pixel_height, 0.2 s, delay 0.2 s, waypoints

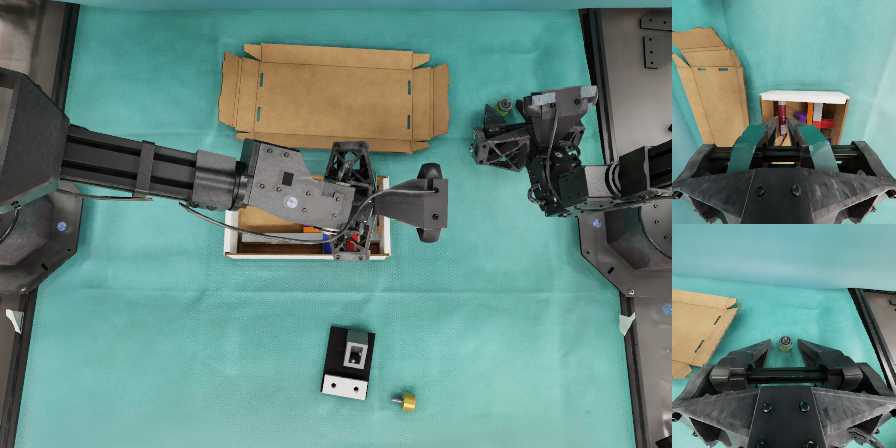R 282 666 322, -11 50 86, 99 -3 15, 46. L 47 644 167, 20 94 27, 1 27 -96, 13. Camera 684, 2 98 20, 100 -2 0

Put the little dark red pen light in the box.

R506105020500503501501 L353202023500500504487
